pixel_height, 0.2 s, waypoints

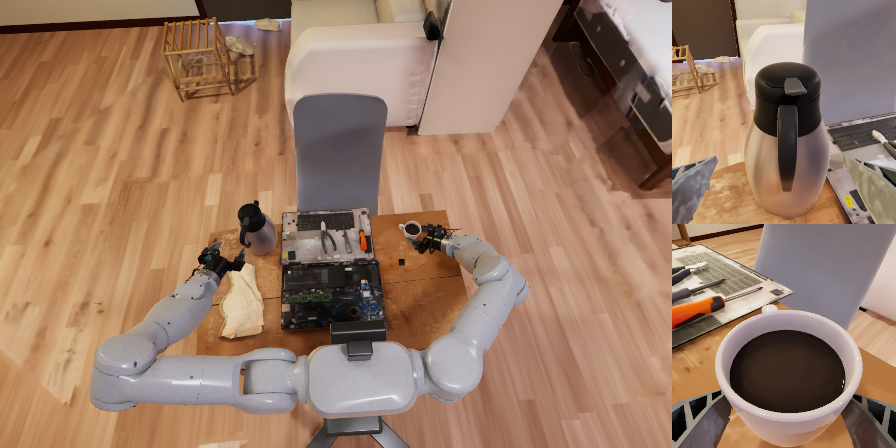R 279 1226 658, -66 50 56, 66 1 75, 59. L -370 1051 517, 19 42 89, 98 0 -20, 82. Camera 1285, -2 87 50, 100 2 0

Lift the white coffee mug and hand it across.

R411234062500498500460 L234248233500504500501
